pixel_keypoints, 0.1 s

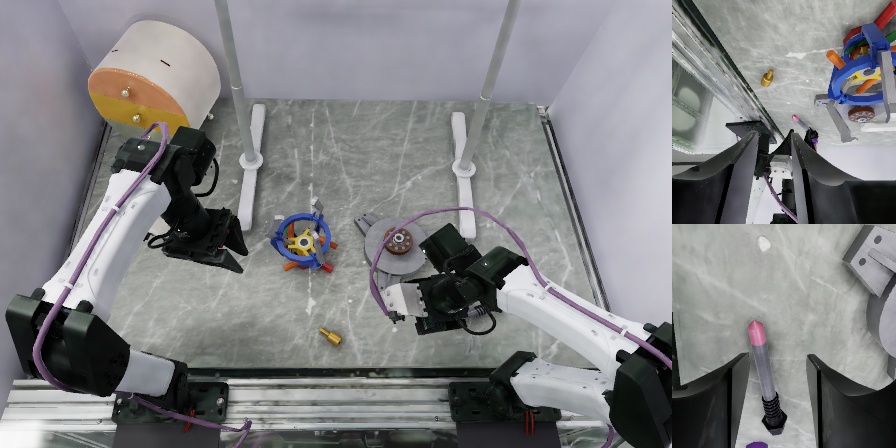R 190 167 944, -34 42 84, -22 -90 36, 47. L -170 59 824, 18 56 81, 22 -82 52, 29. Camera 954, 4 -51 -86

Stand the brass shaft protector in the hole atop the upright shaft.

R619618493577664487575608491 L372492500404532502394573498
